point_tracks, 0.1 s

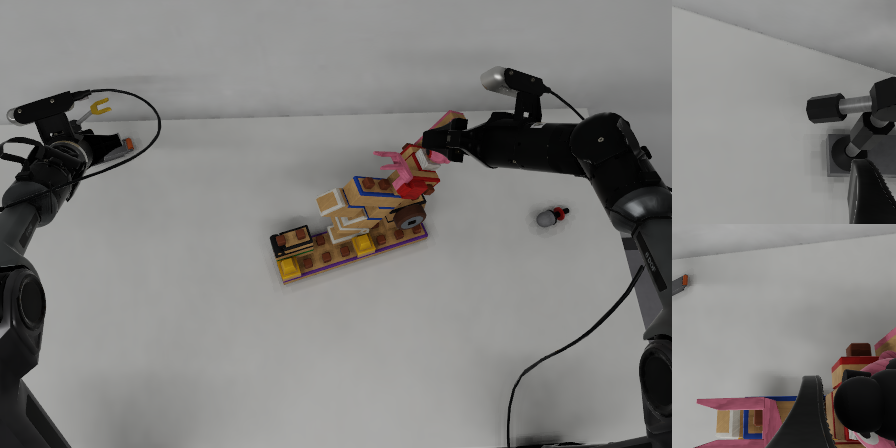R 154 -114 750, -61 -15 77, 78 0 62, 63. L -422 -130 901, -27 -29 92, 93 -33 17, 20. Camera 853, 1 -43 -90
0: (524.6, 145.0, 0.658)
1: (427.2, 138.3, 0.725)
2: (466.8, 144.0, 0.776)
10: (67.3, 158.4, 0.791)
11: (92.8, 141.8, 0.905)
12: (68.2, 149.3, 0.898)

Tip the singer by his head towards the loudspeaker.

0: (530.7, 142.8, 0.659)
1: (432.0, 134.2, 0.722)
2: (468.9, 140.9, 0.776)
10: (67.3, 158.5, 0.791)
11: (92.7, 141.8, 0.905)
12: (68.4, 149.3, 0.898)
